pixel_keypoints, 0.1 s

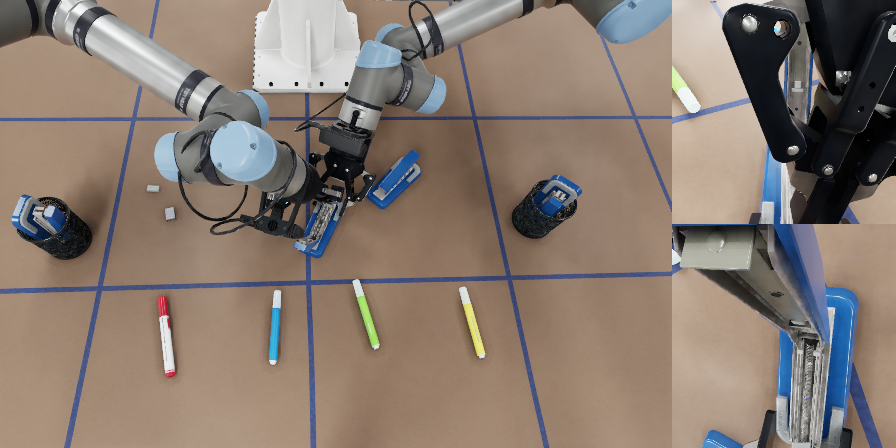R -19 -52 852, 36 15 92, -90 -21 39, 10. L -14 -37 890, -31 88 35, -92 -38 12, 57. Camera 807, 5 -42 -91

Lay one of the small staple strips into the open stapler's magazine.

R463441505495464506486462501 L512392500486468497501479503
